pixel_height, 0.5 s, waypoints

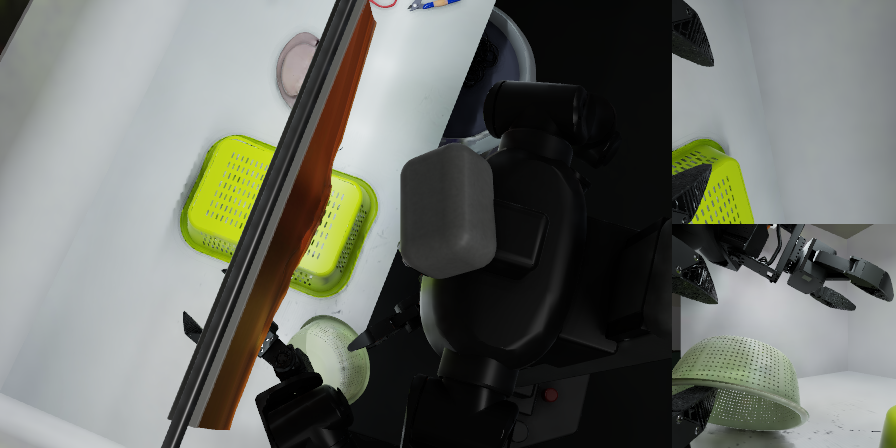R 23 1532 125, -87 1 -50, 0 100 1, 76. L -239 1472 229, -69 42 59, 65 0 76, 92. Camera 1669, 0 97 23, 100 0 0

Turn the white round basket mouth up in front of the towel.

R339356151499495500456 L201289198
